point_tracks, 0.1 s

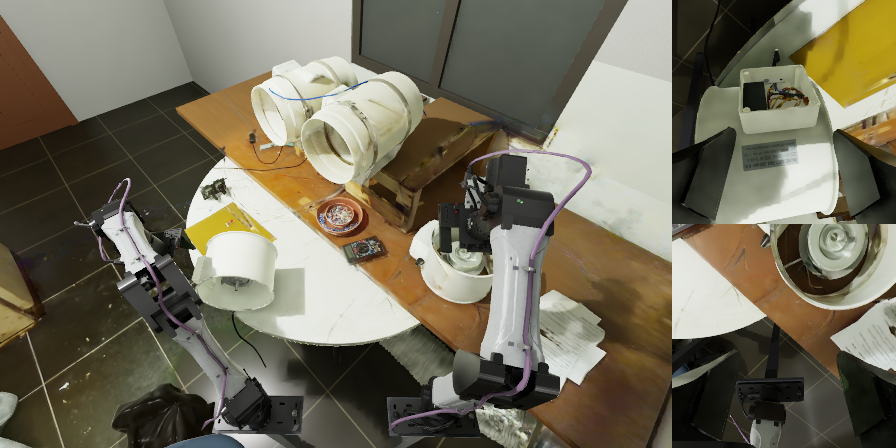R 282 55 685, 5 17 98, 100 1 -5, 87. L -420 109 878, 14 49 86, -8 -86 51, 87. Camera 889, -2 -64 -77
0: (487.7, 242.6, 0.567)
1: (439.6, 248.4, 0.688)
2: (489.2, 249.2, 0.682)
10: (160.6, 243.8, 0.775)
11: (190.3, 245.6, 0.905)
12: (184.1, 280.5, 0.851)

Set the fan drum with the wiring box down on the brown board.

10: (161.6, 245.6, 0.778)
11: (191.4, 247.0, 0.908)
12: (184.9, 282.0, 0.854)
